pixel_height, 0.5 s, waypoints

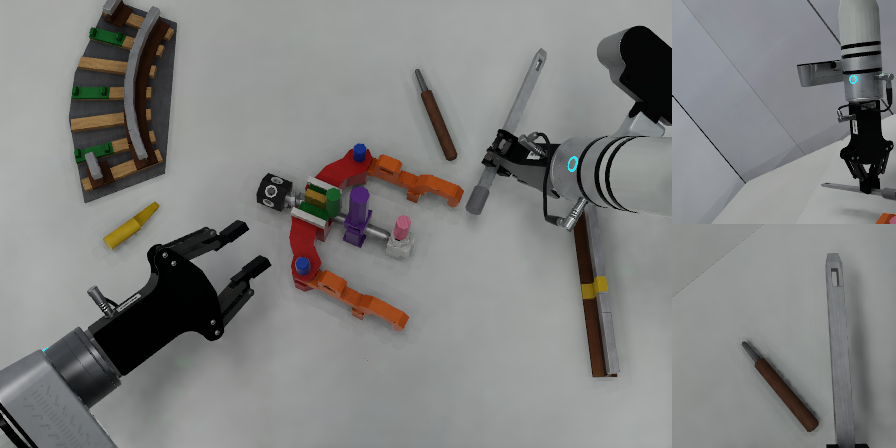R 168 715 339, -28 85 45, 81 46 -36, 12. L -78 609 207, 75 12 65, 46 62 -64, 30. Camera 790, 0 93 35, 100 0 0

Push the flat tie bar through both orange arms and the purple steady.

R444164115512524563488 L242251181500500500498
